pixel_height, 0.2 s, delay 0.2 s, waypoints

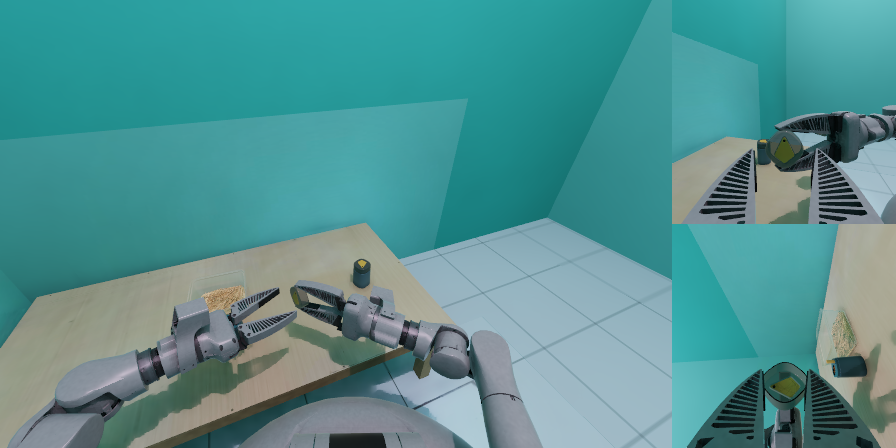R -87 492 448, -92 -5 39, -7 100 -5, 55. L -130 486 417, 80 9 60, 60 0 -80, 74. Base. Camera 684, -1 54 84, 100 1 0

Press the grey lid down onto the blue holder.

R302295193501500500490 L290300199500498500499 B499499501
